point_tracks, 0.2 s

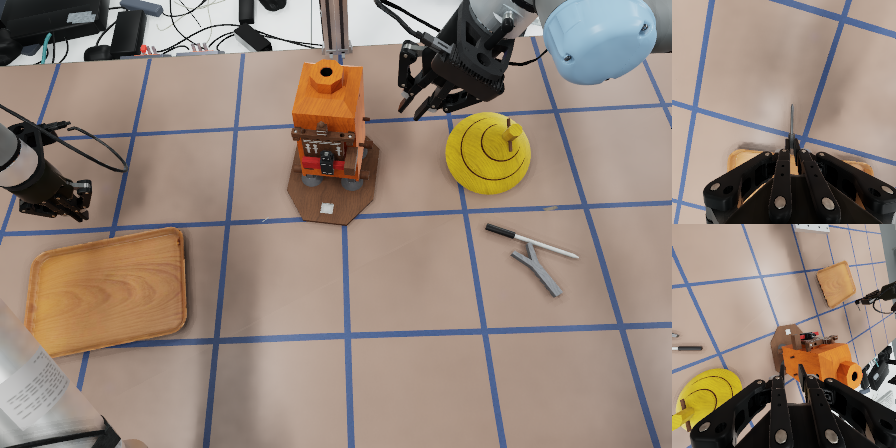R 116 -176 652, -39 39 83, -88 -42 -21, 25. L -504 -19 849, 5 42 91, 96 -28 7, 9. Camera 798, -5 -42 -91
0: (462.5, 50.2, 0.552)
1: (424.7, 114.8, 0.657)
2: (399.9, 100.8, 0.647)
10: (39.2, 183.6, 0.740)
11: (88.0, 212.1, 0.850)
12: (73.1, 216.3, 0.848)

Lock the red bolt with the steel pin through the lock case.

0: (462.3, 50.2, 0.552)
1: (424.5, 114.9, 0.657)
2: (399.8, 100.9, 0.647)
10: (39.0, 183.4, 0.740)
11: (85.5, 212.6, 0.850)
12: (75.3, 215.5, 0.848)
